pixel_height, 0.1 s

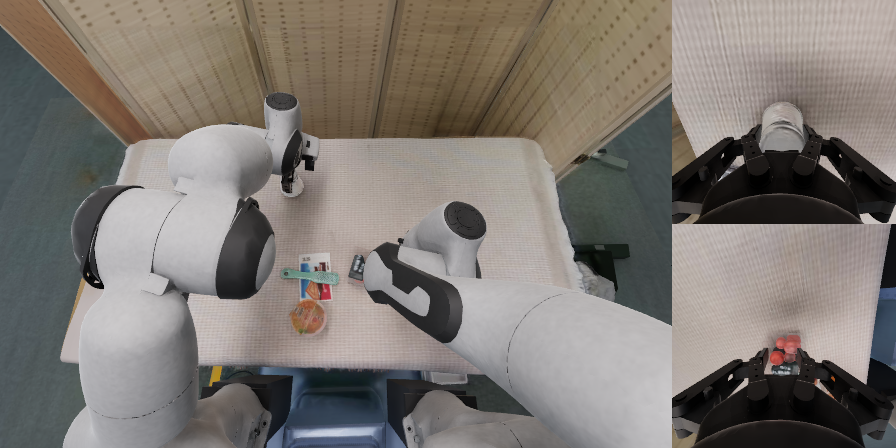R 135 759 215, -17 98 5, -27 1 -96, 45. L -164 836 520, -10 99 0, -5 -1 -100, 62. Camera 878, -2 92 40, 100 2 0

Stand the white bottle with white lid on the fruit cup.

R406270105498498498500 L290178053500499499472
